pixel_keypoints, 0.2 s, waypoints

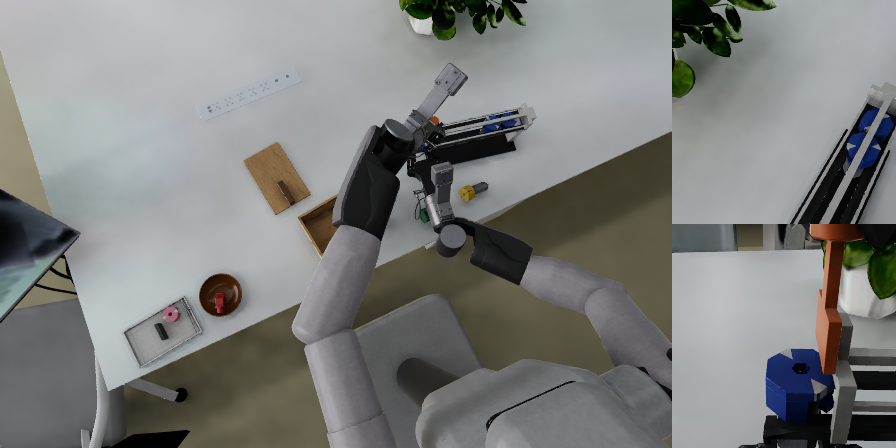R 209 -193 1101, -23 -90 36, 97 -23 5, 25. L 221 -229 976, 47 -36 81, 74 65 -15, 23. Camera 1120, 0 -22 -98

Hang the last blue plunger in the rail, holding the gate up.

R600448500579390502591386501 L580365501601355501591343499
